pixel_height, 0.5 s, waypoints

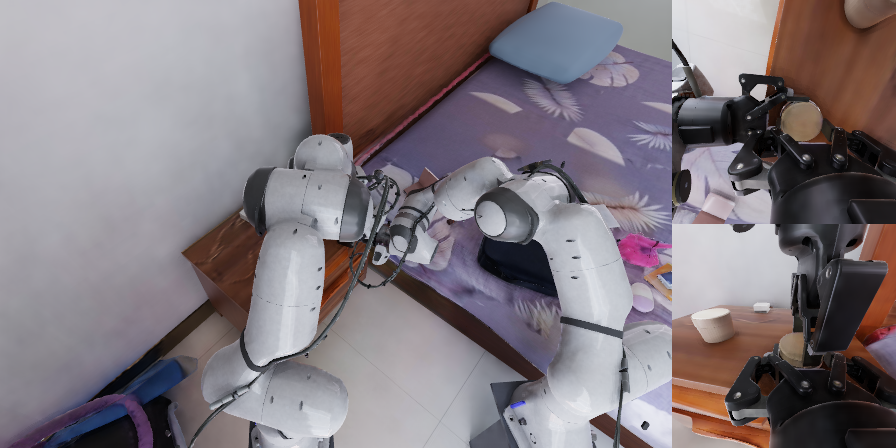R 4 1047 829, -84 21 50, 51 0 86, 76. L 7 1034 830, 0 100 0, -89 0 45, 73. Camera 1053, 0 79 62, 100 0 0

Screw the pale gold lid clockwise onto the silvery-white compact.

R336222006500500500460 L337222013500572500460
